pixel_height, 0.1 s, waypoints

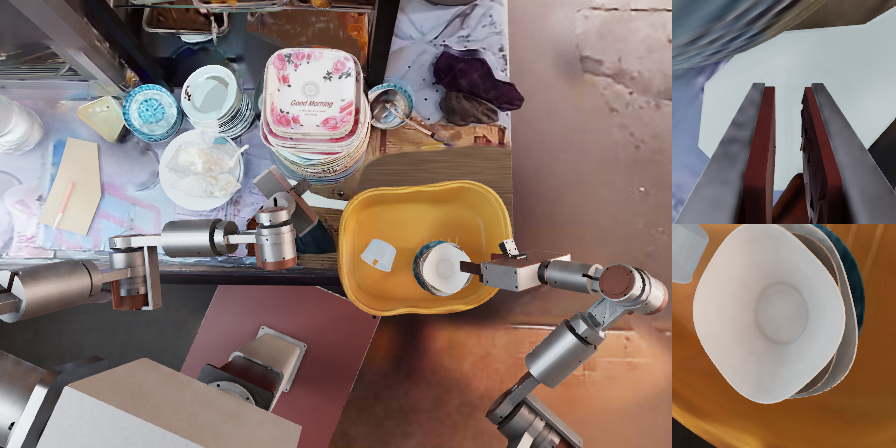R 302 1115 54, -53 84 15, 85 50 20, 84. L -102 1218 222, 5 95 31, 64 21 -74, 7. Camera 1258, 0 99 12, 100 0 0

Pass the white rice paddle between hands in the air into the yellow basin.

R481263143500500500499 L294193026499500500493
